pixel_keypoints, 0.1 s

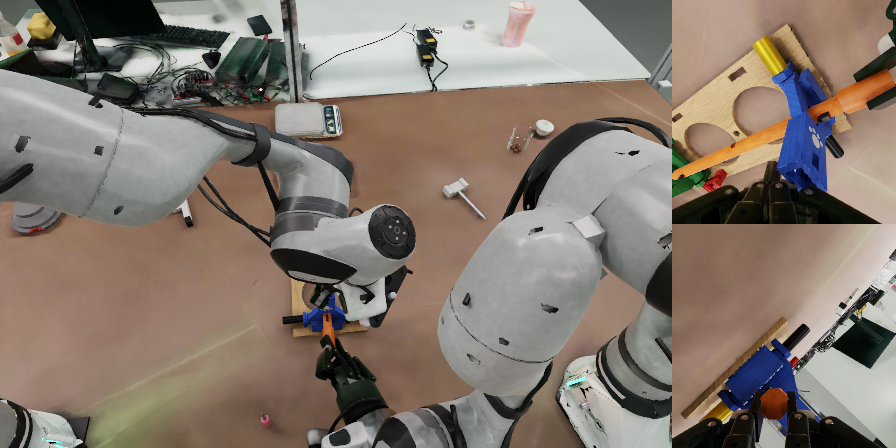R -9 230 822, -37 -50 78, -71 -38 -59, 22. L -26 117 840, -29 32 90, -48 77 -42, 1. Camera 857, 0 -62 -79

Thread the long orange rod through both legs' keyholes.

R517756503496681494489677510 L504564503484590504489581501
